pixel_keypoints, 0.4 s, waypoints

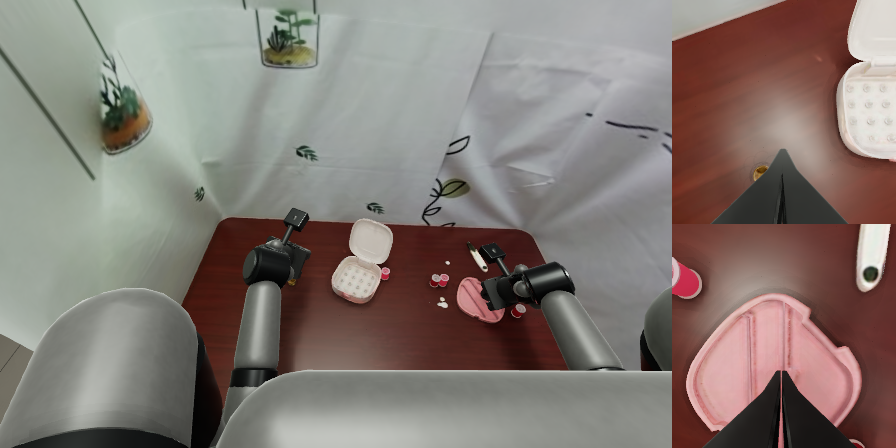R 376 179 762, -13 34 93, 95 -21 21, 1. L -89 83 742, 31 12 94, 88 34 -34, 0. Base. Camera 697, 0 -69 -72

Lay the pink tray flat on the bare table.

R679595501640608499652602504 L440549500 B500500500
